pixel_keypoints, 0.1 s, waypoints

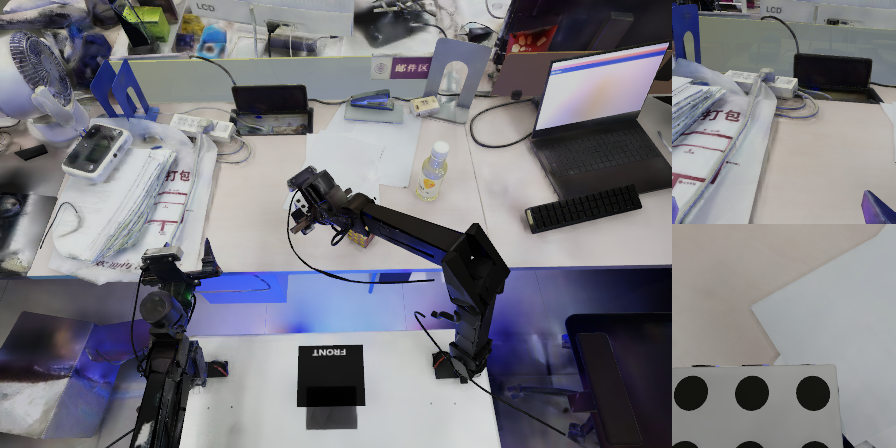R -60 -37 971, -39 -8 92, 78 -57 28, 56. L -330 48 885, -6 -84 54, 99 -12 -6, 88. Camera 951, -2 -48 -88

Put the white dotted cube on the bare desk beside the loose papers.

R477481509453484511464471501 L344608500
